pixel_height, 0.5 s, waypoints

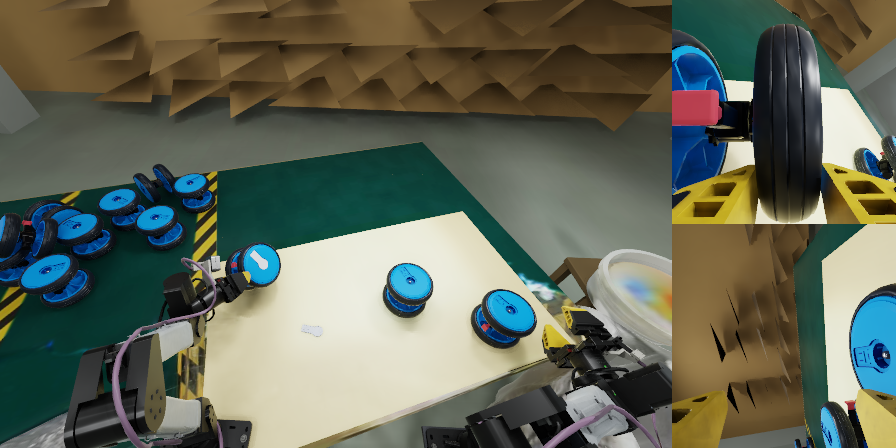R 534 618 280, 0 15 99, -3 99 -15, 72. L -257 699 442, 57 25 78, 67 -69 -28, 33. Camera 842, 1 73 68, 100 -2 0

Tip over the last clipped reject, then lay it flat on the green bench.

R559321224501500500499 L245280139550507565467
